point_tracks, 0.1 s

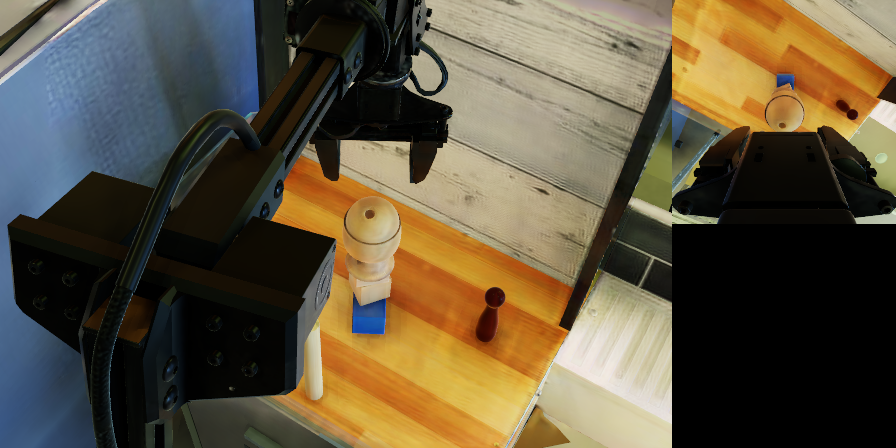R 29 -48 621, 0 58 81, 100 3 -2, 55. Camera 667, 0 -61 -79
0: (381.8, 36.0, 0.523)
1: (324.0, 158.2, 0.622)
2: (425.6, 161.1, 0.620)

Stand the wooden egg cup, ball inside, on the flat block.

done
